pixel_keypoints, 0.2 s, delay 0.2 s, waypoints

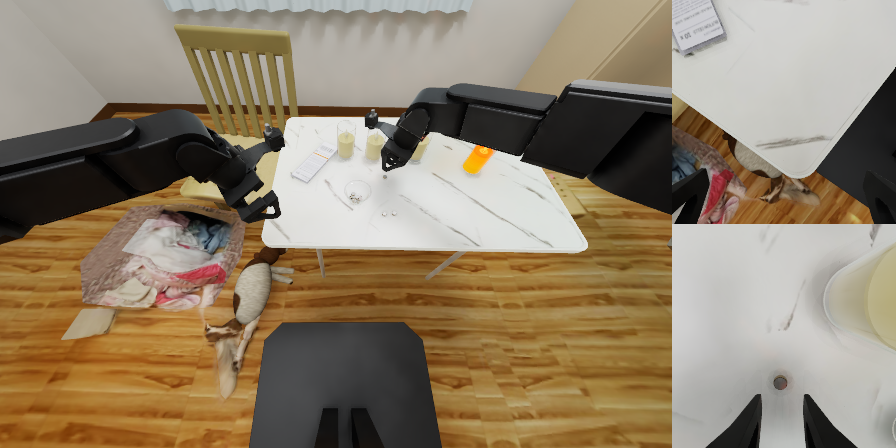R 141 -160 575, -20 38 90, 51 -75 43, 25. L -146 -56 434, 28 30 91, 57 71 -41, 99. Base. Camera 468, 0 -50 -87

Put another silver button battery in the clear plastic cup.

R573366522546426515554407521 L383410497443491497416430500 B500500500
